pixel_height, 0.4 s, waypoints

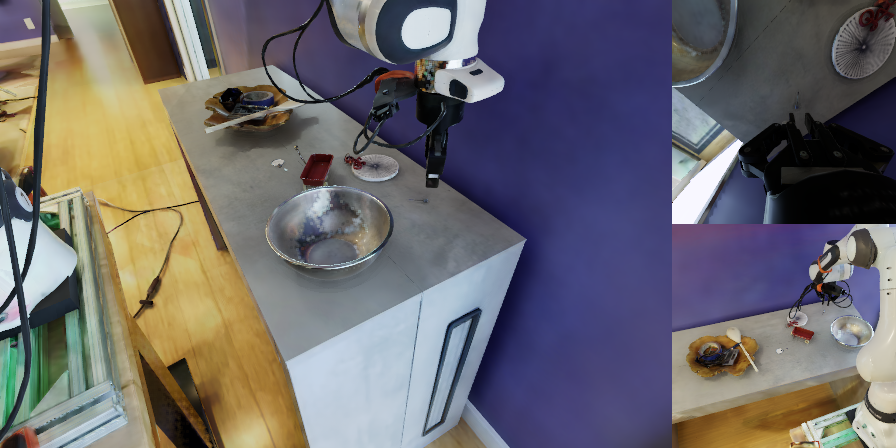R 157 379 572, 3 100 -1, 20 0 98, 23. Camera 439, -4 64 76, 100 6 0

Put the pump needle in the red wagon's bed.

R428189032501506503501
